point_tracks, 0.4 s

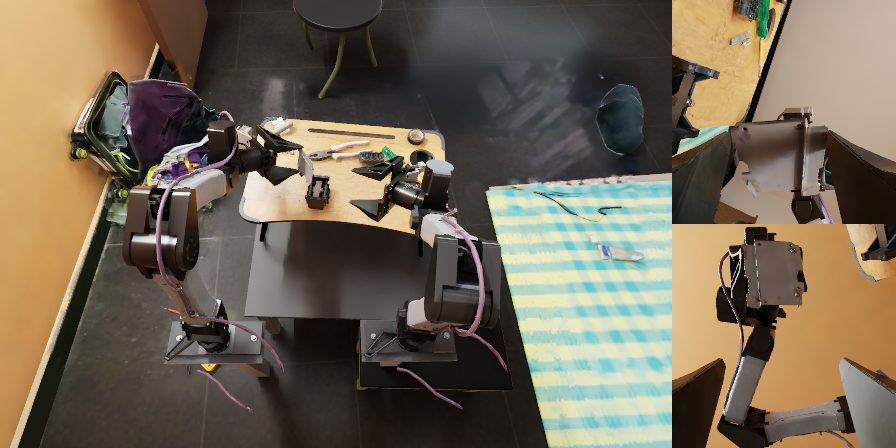R 51 -91 852, -82 -38 42, -3 77 64, 87. L -106 -168 914, 75 -31 58, 21 -73 -66, 70. Camera 892, 2 -46 -89
0: (402.5, 204.1, 0.802)
1: (358.9, 166.7, 0.818)
2: (355.7, 204.1, 0.886)
10: (253.5, 169.1, 0.844)
11: (297.2, 143.2, 0.884)
12: (292.6, 173.0, 0.943)

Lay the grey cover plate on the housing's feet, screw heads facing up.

0: (388.0, 192.3, 0.818)
1: (341.2, 159.6, 0.819)
2: (340.0, 196.5, 0.891)
10: (262.6, 180.9, 0.853)
11: (307.7, 160.1, 0.881)
12: (308.4, 176.9, 0.913)
